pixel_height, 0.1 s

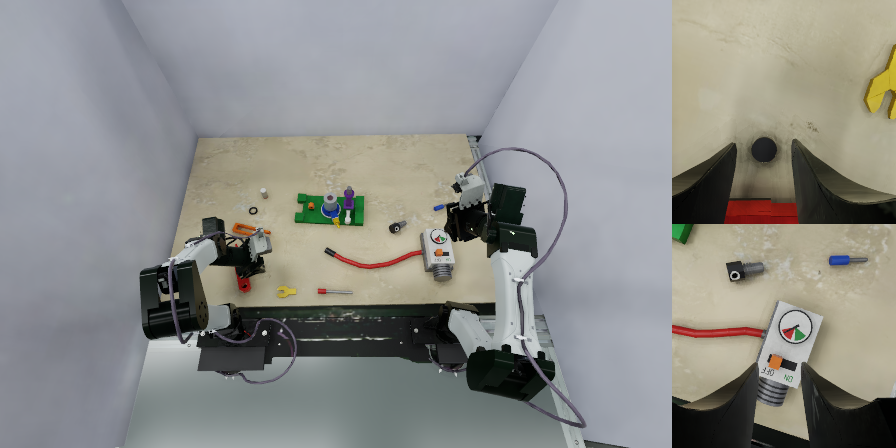R 308 750 407, -25 70 67, 93 -1 36, 31. L -245 941 369, 67 71 22, 32 0 -95, 42. Camera 966, -1 88 48, 100 1 0

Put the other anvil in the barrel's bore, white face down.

R452225216500500500499 L261265025500500500465
